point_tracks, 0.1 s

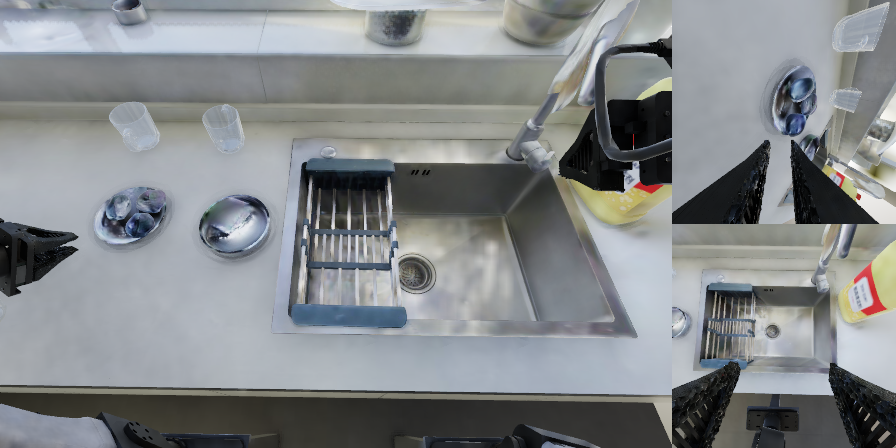R 273 -56 313, 0 4 100, 100 2 0, 94. L -448 33 539, 36 -17 92, 34 -89 -30, 24. Camera 548, 0 -53 -85
0: (794.4, 122.4, 0.193)
1: (559.6, 165.1, 0.313)
2: (677.5, 167.0, 0.313)
10: (-34.1, 264.5, 0.429)
11: (68.4, 231.9, 0.532)
12: (66.1, 255.1, 0.546)

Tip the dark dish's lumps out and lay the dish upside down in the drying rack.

10: (-31.0, 265.9, 0.434)
11: (69.7, 230.5, 0.534)
12: (69.3, 252.9, 0.549)
